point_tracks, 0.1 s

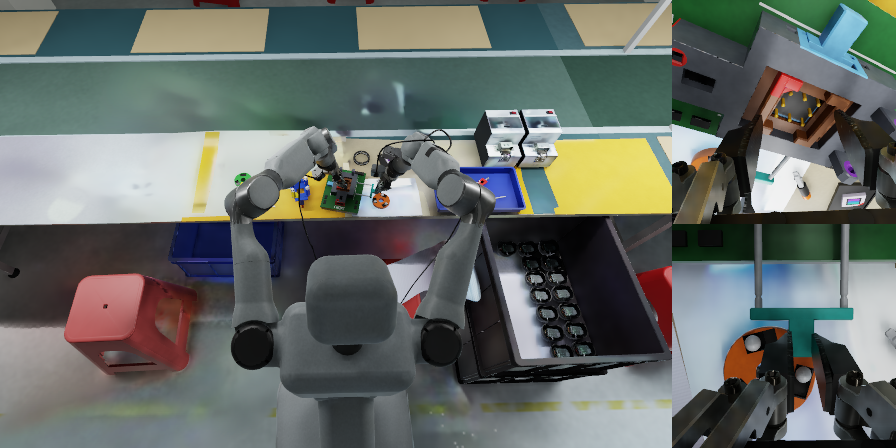R 161 -132 1453, -31 39 87, 20 -86 46, 16. L 30 -165 1444, 37 32 87, -32 -84 44, 47. Camera 1257, 0 -47 -88
0: (389.7, 175.7, 1.349)
1: (375.8, 194.6, 1.445)
2: (377.1, 187.3, 1.461)
10: (332.2, 168.5, 1.340)
11: (340.9, 175.7, 1.459)
12: (346.4, 189.0, 1.430)

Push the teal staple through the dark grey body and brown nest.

0: (387.9, 175.3, 1.349)
1: (374.2, 192.5, 1.448)
2: (375.0, 188.4, 1.457)
10: (332.5, 169.4, 1.342)
11: (341.1, 176.8, 1.462)
12: (346.5, 189.9, 1.432)
